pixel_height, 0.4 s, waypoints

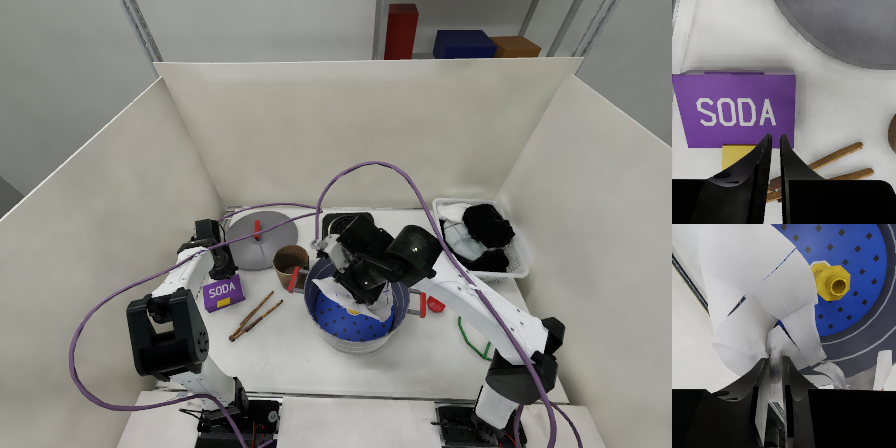R 38 585 285, -40 89 22, 51 1 86, 10. L -366 768 454, -18 89 42, 92 0 39, 5. Camera 873, -2 76 65, 100 2 0

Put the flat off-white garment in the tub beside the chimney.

R357311201500500500490 L229274105500500500499
